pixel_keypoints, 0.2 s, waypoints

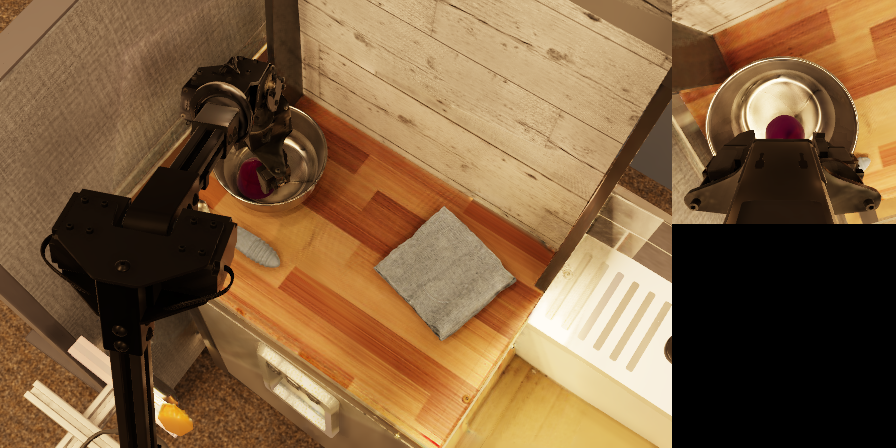R -78 -64 911, 0 37 93, 53 78 -31, 48. Camera 856, 0 -40 -92

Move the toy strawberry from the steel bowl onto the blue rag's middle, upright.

R414326513407380511441454509
